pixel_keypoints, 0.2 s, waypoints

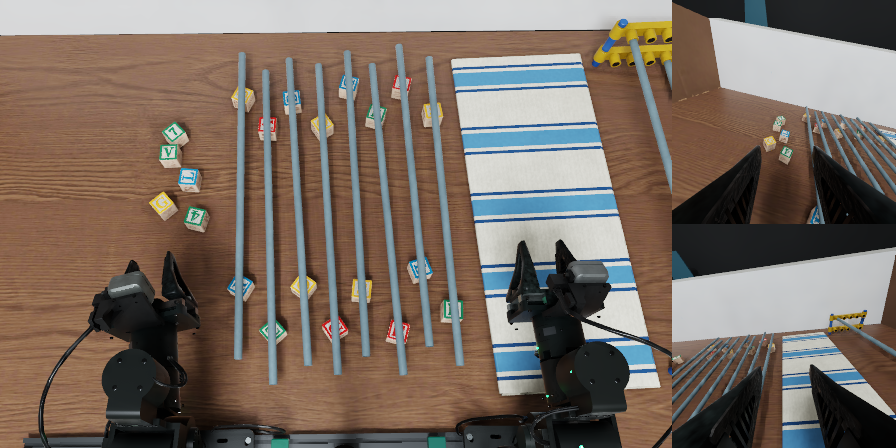R 270 34 757, -5 -92 39, 100 -2 8, 49. L -244 55 766, -16 -88 45, 97 -23 -10, 49. Camera 925, 0 -35 -94

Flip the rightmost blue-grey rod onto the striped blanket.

R721629517680504530717503530 L360683497372550509337564505
